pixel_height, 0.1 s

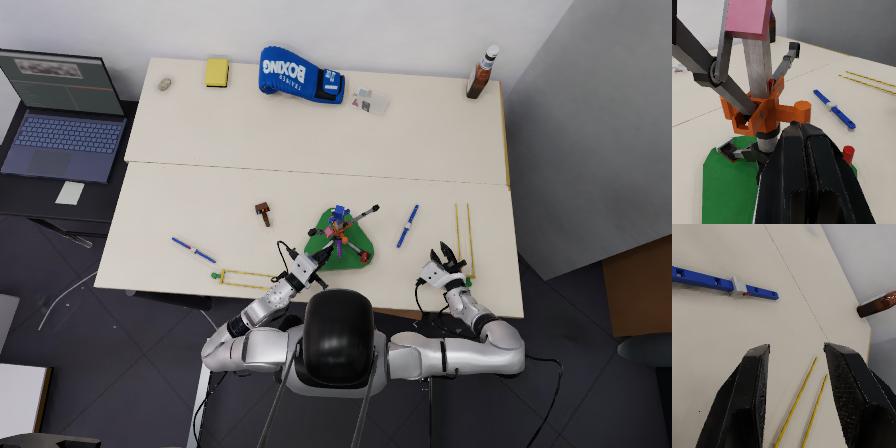R 287 986 279, -20 34 92, 52 -76 39, 31. L -3 930 260, 70 10 71, 71 0 -70, 0. Camera 1079, 1 94 33, 100 -1 0

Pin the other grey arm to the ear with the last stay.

R444258079483511514501 L330250148
